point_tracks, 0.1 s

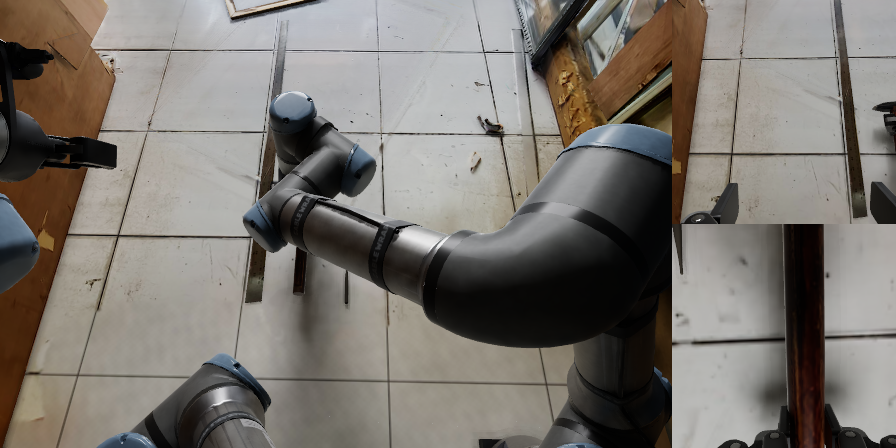R -69 -36 967, 0 46 89, -100 -3 2, 25. L -336 -82 567, 0 -1 100, 100 2 0, 88. Camera 892, -1 -47 -89
0: (300.9, 177.7, 0.860)
1: (315.0, 208.0, 0.966)
2: (294.8, 207.5, 0.967)
10: (8.5, 145.5, 0.447)
11: (119.1, 161.8, 0.567)
12: (36.1, 160.5, 0.566)

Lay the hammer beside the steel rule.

0: (301.9, 182.0, 0.874)
1: (310.3, 211.4, 0.981)
2: (301.4, 211.1, 0.981)
10: (8.4, 145.6, 0.447)
11: (118.9, 161.8, 0.567)
12: (36.3, 160.5, 0.567)
